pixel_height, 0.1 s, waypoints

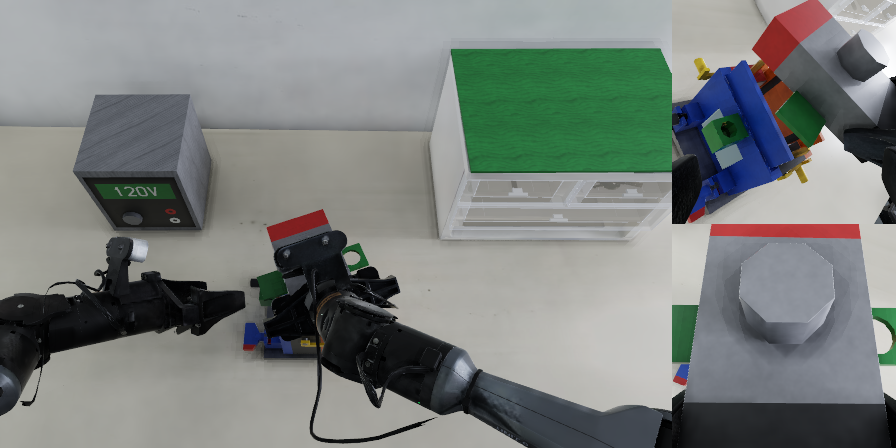R -15 658 279, -17 82 55, 94 -3 33, 84. L -155 649 275, 78 49 40, 63 -66 -42, 99. Camera 865, 0 86 51, 100 0 0

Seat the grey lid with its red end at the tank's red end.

R313295201506522502459 L202298206487483489501
